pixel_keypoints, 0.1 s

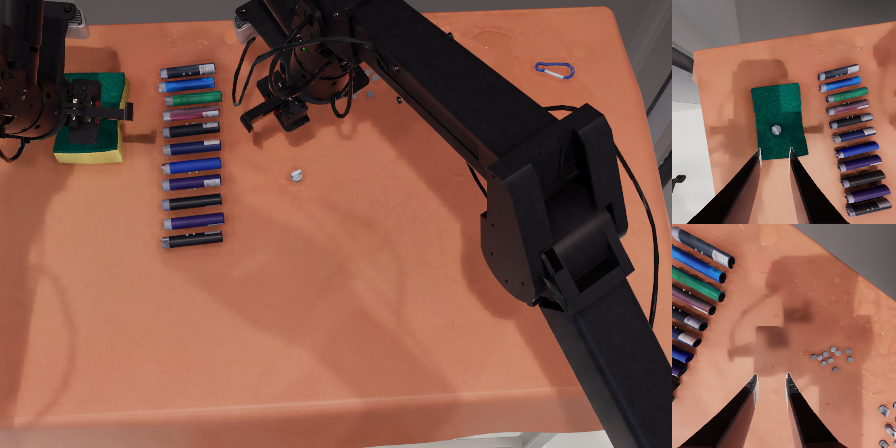R -29 -125 940, -14 21 97, 82 -52 23, 25. L -274 -109 904, 3 -3 100, 100 8 -3, 26. Camera 850, 0 -42 -91

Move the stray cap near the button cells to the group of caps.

R472307469451412467489372470 L190323500254344500214338500
